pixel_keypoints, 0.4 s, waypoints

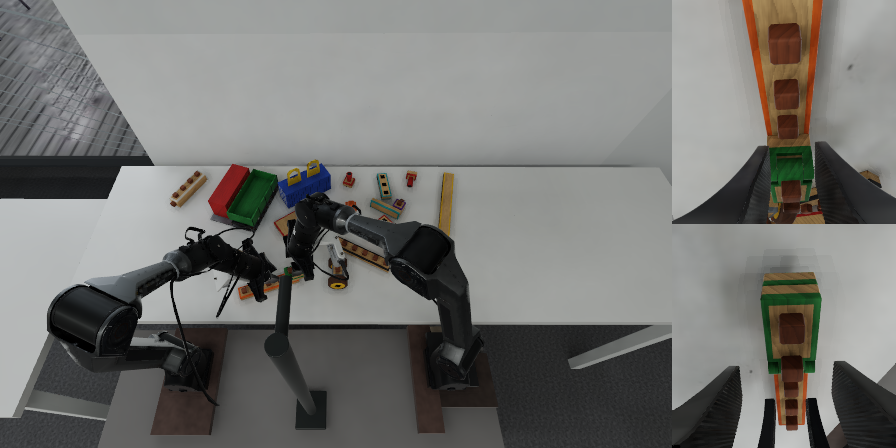R -107 99 898, -27 59 76, 33 80 -50, 51. L -163 128 902, 47 32 83, -34 -80 50, 24. Camera 889, 0 -54 -84

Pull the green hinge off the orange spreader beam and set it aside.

R467523511455545509462581509 L408562510438569507441587511
